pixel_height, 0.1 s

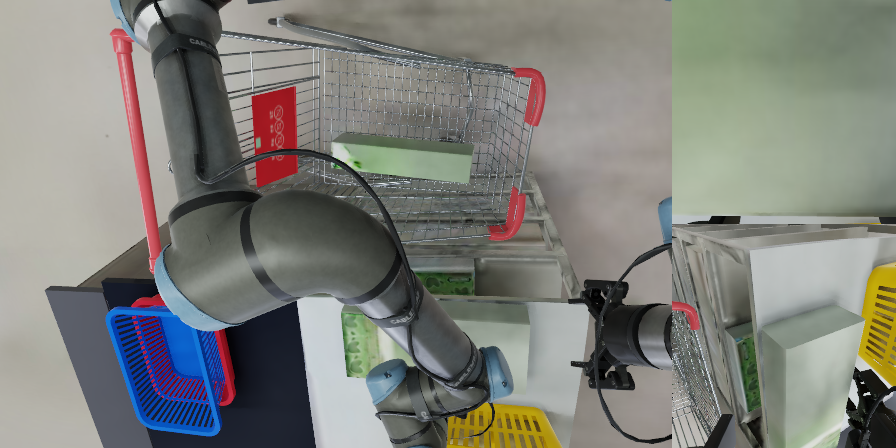R 210 683 -451, -31 76 -57, 8 -57 -82, 87. L 11 845 -737, 4 96 -27, 100 -1 10, 88. Camera 872, -21 89 -40, 97 23 0

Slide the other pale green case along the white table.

R572327178498500501501 L433384031500500500501
